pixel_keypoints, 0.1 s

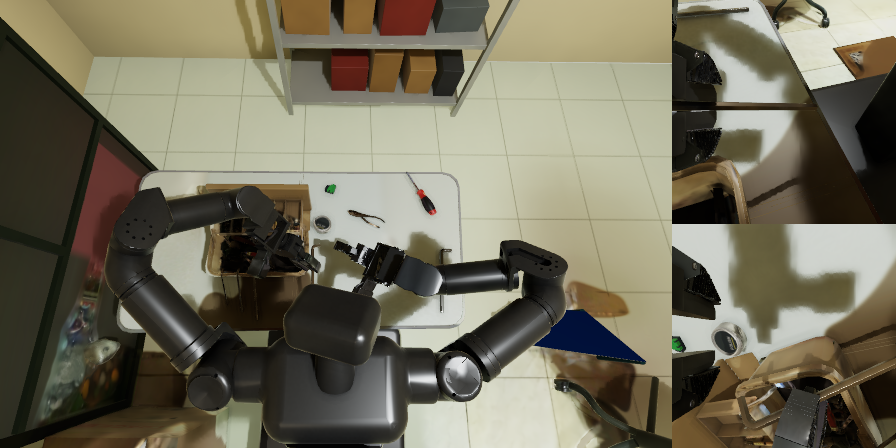R 26 82 1088, -47 -10 88, -78 -43 -46, 29. L -75 137 1065, 50 56 66, -78 -4 62, 8. Camera 1223, 1 -32 -95

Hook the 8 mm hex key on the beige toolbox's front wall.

R527535520517533521504519522 L450541499470568500475569506
